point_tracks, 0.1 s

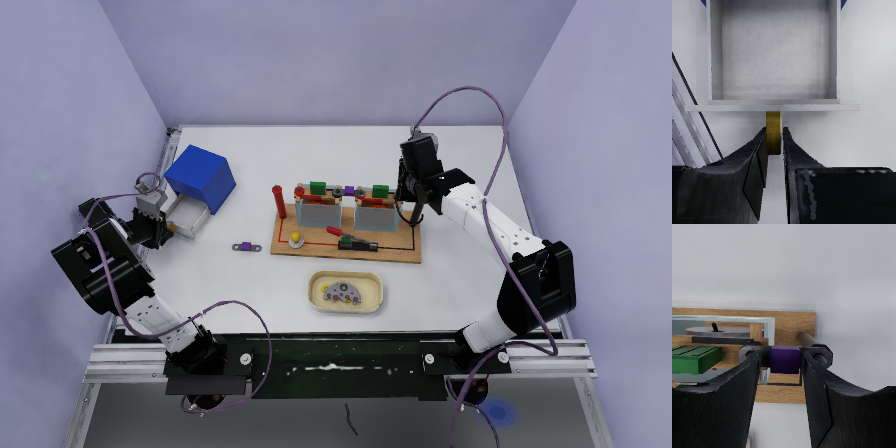R 189 -84 943, 3 -24 97, 100 4 -2, 34. L -466 21 1028, 31 -27 91, 91 36 -20, 11. Camera 942, 0 -50 -86
0: (419.1, 199.1, 0.826)
1: (399.7, 190.5, 0.943)
2: (421.0, 191.3, 0.942)
10: (133.4, 245.6, 0.918)
11: (172.9, 233.6, 1.025)
12: (163.7, 229.6, 1.031)

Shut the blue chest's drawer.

0: (420.8, 196.5, 0.808)
1: (401.4, 188.7, 0.926)
2: (423.3, 189.6, 0.924)
10: (133.4, 245.6, 0.918)
11: (171.2, 232.9, 1.026)
12: (165.3, 230.3, 1.030)
